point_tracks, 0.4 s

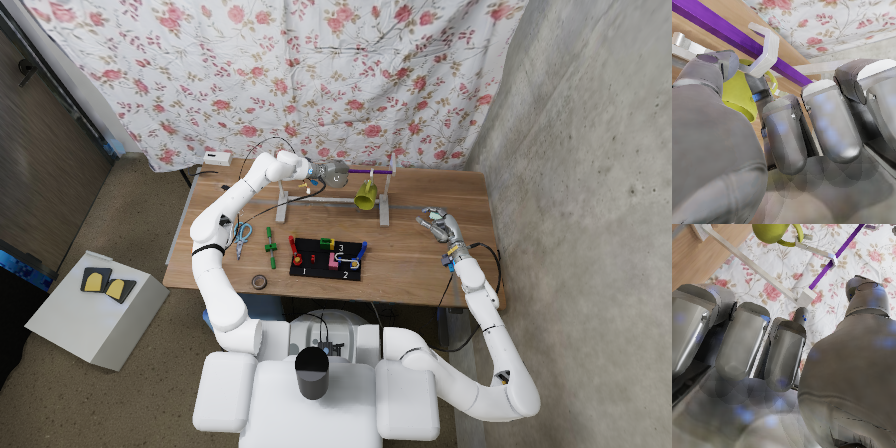R 304 -27 1262, -84 -26 47, -53 52 -66, 43, tips -66 -135 238, -61 -187 238, -29 -143 139, -8 -144 135, 11 -149 126. L 6 -191 1385, 9 -42 91, 100 4 -8, 7, tips -58 158 216, -59 175 218, -33 154 124, -12 156 120, 8 162 113. Camera 1420, 0 -51 -86
0: (455.8, 225.2, 1.205)
1: (425.1, 212.0, 1.283)
2: (418.5, 221.0, 1.242)
3: (-0.066, -0.135, 0.238)
4: (-0.061, -0.187, 0.238)
5: (-0.029, -0.143, 0.139)
6: (-0.008, -0.144, 0.135)
7: (0.011, -0.149, 0.126)
10: (334.8, 184.5, 1.276)
11: (341.1, 174.9, 1.384)
12: (334.2, 174.7, 1.386)
13: (-0.058, 0.158, 0.216)
14: (-0.059, 0.175, 0.218)
15: (-0.033, 0.154, 0.124)
16: (-0.012, 0.156, 0.120)
17: (0.008, 0.162, 0.113)

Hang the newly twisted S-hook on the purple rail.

0: (455.8, 225.1, 1.205)
1: (425.2, 211.9, 1.284)
2: (418.4, 221.2, 1.241)
3: (-0.066, -0.135, 0.237)
6: (-0.008, -0.144, 0.134)
10: (334.8, 185.4, 1.291)
11: (340.1, 175.9, 1.399)
12: (335.0, 175.8, 1.400)
13: (-0.059, 0.158, 0.216)
